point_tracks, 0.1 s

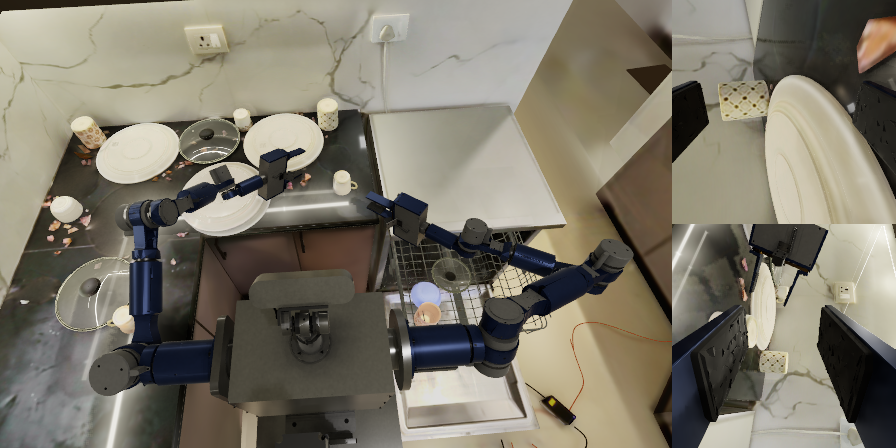R 108 -68 1092, -78 -44 45, -12 -60 -79, 40. L -132 -218 1288, 60 -43 67, -19 74 64, 85. Camera 1032, -1 -53 -85
0: (406.6, 218.9, 1.038)
1: (372.4, 207.7, 1.115)
2: (371.6, 194.9, 1.068)
10: (274.6, 174.0, 1.208)
11: (297.2, 174.9, 1.322)
12: (300.7, 149.6, 1.254)

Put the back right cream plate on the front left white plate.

0: (406.6, 218.8, 1.038)
1: (372.5, 207.7, 1.116)
2: (371.7, 194.7, 1.068)
10: (274.4, 173.9, 1.209)
11: (297.0, 175.0, 1.324)
12: (300.6, 149.5, 1.256)
